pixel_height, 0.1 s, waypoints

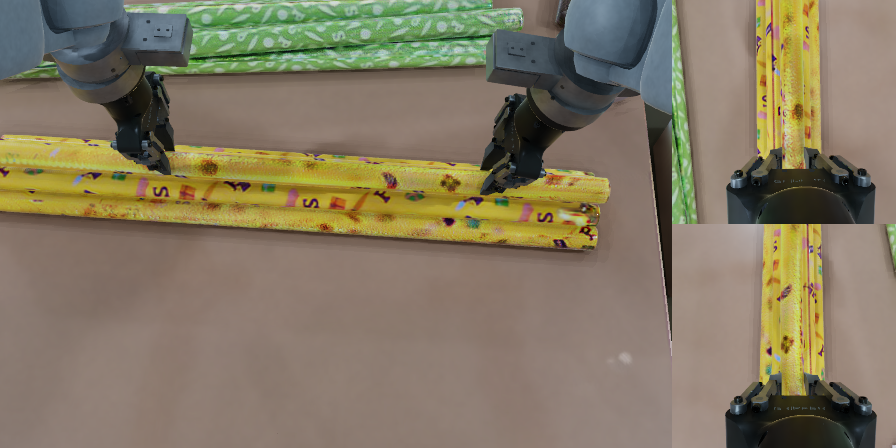R 164 899 450, -25 97 1, 7 0 100, 26. L -186 898 474, 14 99 -1, -7 0 -100, 26. Camera 979, 0 92 40, 100 0 0

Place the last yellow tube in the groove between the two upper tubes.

R484181074501500500539 L170161075501500500539
